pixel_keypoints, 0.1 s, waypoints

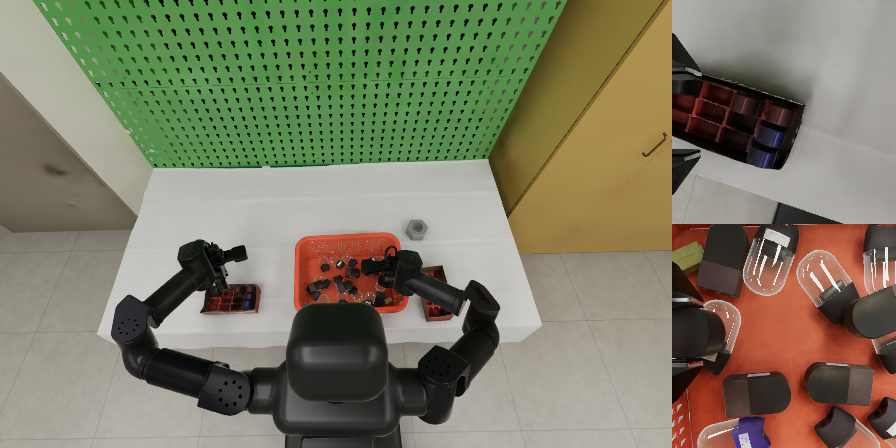R 204 233 1420, -10 45 89, 2 -89 45, 36. L -421 220 1306, 9 58 81, 31 76 -58, 53. Camera 1403, -2 -53 -85

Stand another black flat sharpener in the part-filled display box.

R553568476543583485544576473 L386560493400598491396570496
